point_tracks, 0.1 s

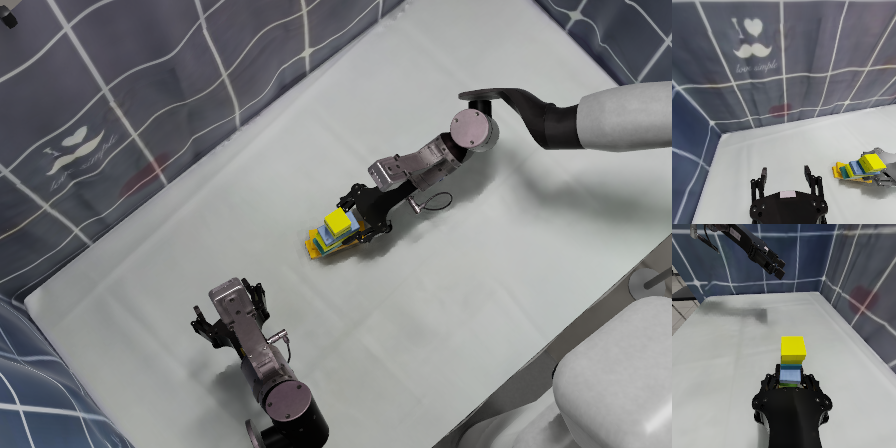R 14 6 1463, -77 57 30, -53 -82 21, 32. L -160 111 1325, -44 -52 73, 85 -50 16, 71. Camera 1477, 0 -26 -97
0: (404.9, 183.5, 1.427)
1: (353.8, 241.5, 1.457)
2: (336.3, 214.6, 1.468)
10: (256.0, 353.4, 1.237)
11: (251.9, 285.5, 1.332)
12: (196.6, 317.7, 1.318)

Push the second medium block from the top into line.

0: (404.7, 184.0, 1.431)
1: (355.8, 244.9, 1.459)
2: (334.2, 211.6, 1.473)
